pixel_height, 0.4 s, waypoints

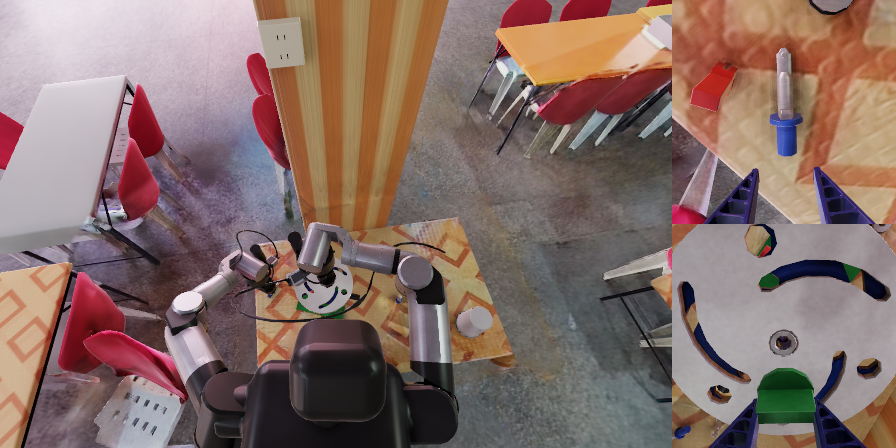R -56 1007 348, -1 100 2, -44 -2 90, 34. L -312 1246 365, 5 100 1, 89 -4 -46, 37. Camera 1314, -2 88 48, 100 2 0

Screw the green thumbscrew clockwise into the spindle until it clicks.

R324277302500499500466 L267291068500500500501
